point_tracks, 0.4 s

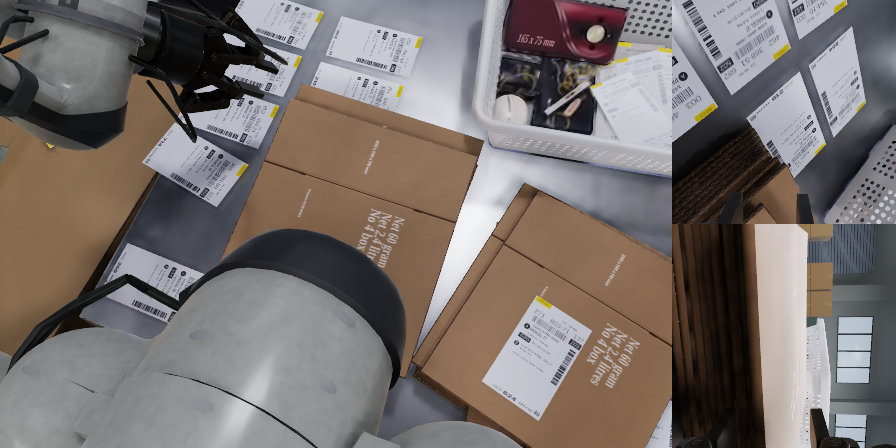R -41 131 793, 47 -79 40, 2 -44 -90, 46. L -97 -189 873, 68 9 73, 53 -75 -40, 34. Camera 852, -1 -38 -92
0: (248.3, 427.5, 0.745)
1: (302.2, 343.1, 0.822)
2: (300.8, 326.8, 0.763)
10: (182.7, 53.0, 0.785)
11: (271.0, 60.9, 0.862)
12: (251.0, 95.6, 0.883)

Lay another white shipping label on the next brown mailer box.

0: (248.3, 427.6, 0.745)
1: (302.2, 343.1, 0.822)
2: (300.9, 327.0, 0.764)
10: (65.6, 58.7, 0.826)
11: (168.6, 65.5, 0.848)
12: (160.8, 96.0, 0.888)
